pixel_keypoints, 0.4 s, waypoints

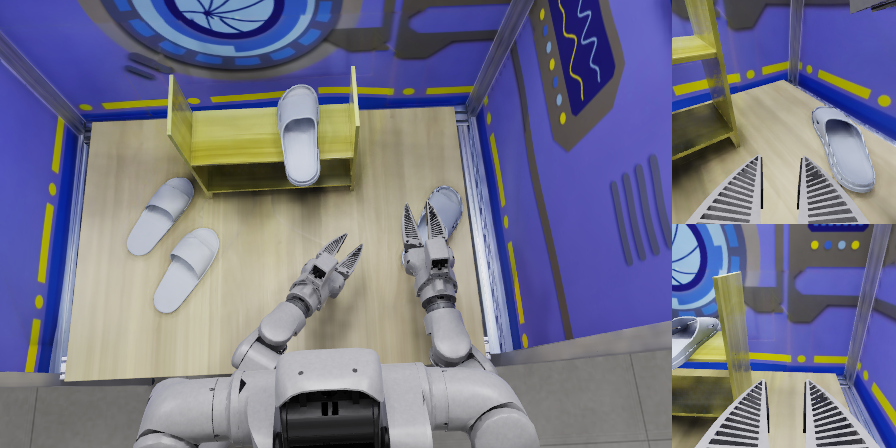R 184 -34 1149, -8 -79 60, 100 -9 1, 38. L 37 50 1271, 49 -53 69, 83 54 -17, 38. Camera 1398, -1 -30 -95

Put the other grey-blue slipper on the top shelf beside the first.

R608561493584497497614495497 L535571548565535543542516543
